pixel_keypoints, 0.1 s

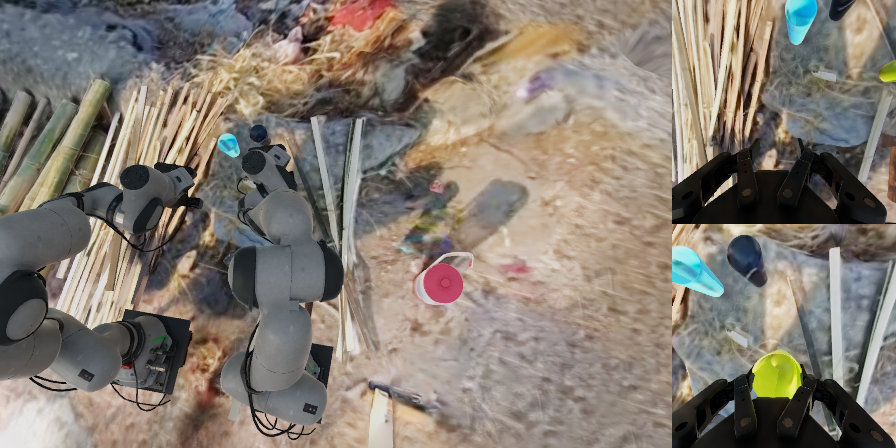R -211 -156 1291, 3 2 100, 99 -12 -3, 68. L -511 -68 1214, -3 13 99, 99 16 1, 64. Camera 1450, 0 -24 -97

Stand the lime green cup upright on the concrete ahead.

R429412506431421505444419505 L339460500365474500343468500
